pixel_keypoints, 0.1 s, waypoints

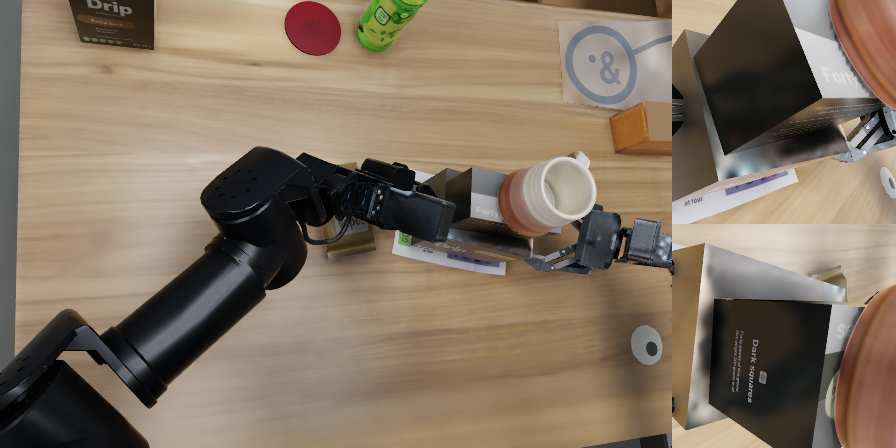R 284 6 823, -90 -19 40, 22 -97 4, 74. L 123 -34 776, 66 4 75, -27 95 18, 4. Camera 762, 29 -18 -94

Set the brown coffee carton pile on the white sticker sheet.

R771528500678548498690461496 L541457503591478499595459500
